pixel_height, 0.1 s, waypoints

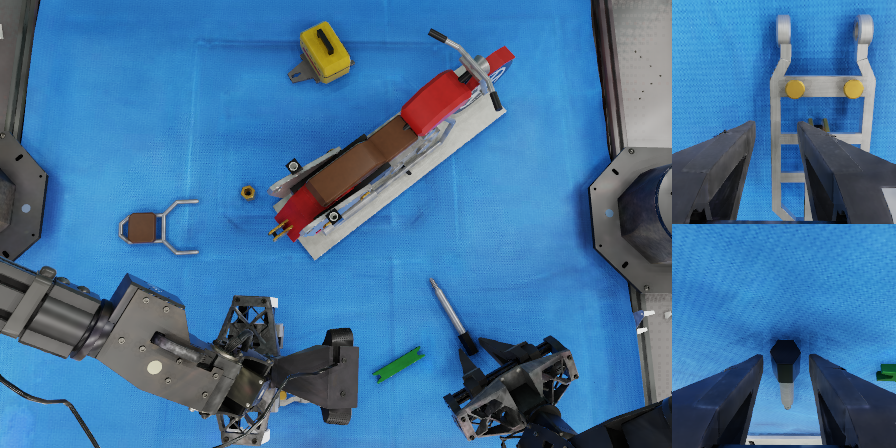R 210 656 -44, -19 89 42, -88 4 -47, 25. L -63 627 -50, 12 99 -2, -4 -1 -100, 22. Camera 675, 4 98 19, 100 -4 0

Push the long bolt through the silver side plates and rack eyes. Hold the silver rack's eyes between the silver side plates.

R473351013500500501501 L267361043500500500499
